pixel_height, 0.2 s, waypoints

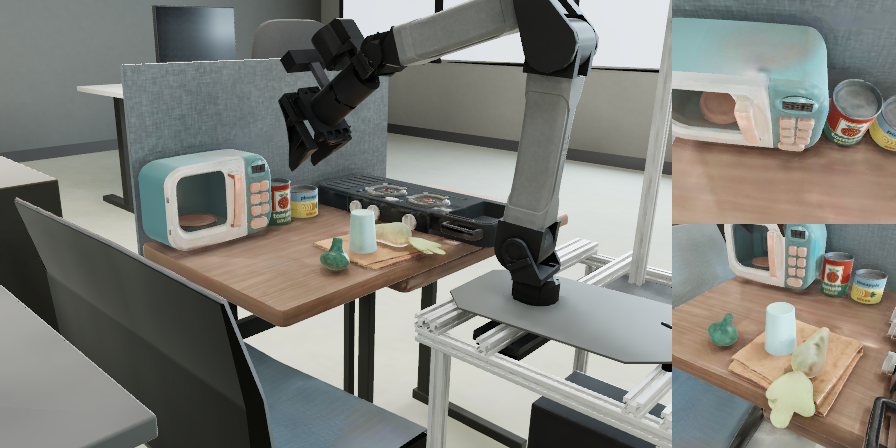R -51 217 1064, -61 61 50, 63 -1 78, 53. Camera 379, 0 29 96, 100 0 0

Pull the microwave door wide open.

R282152178504503507500
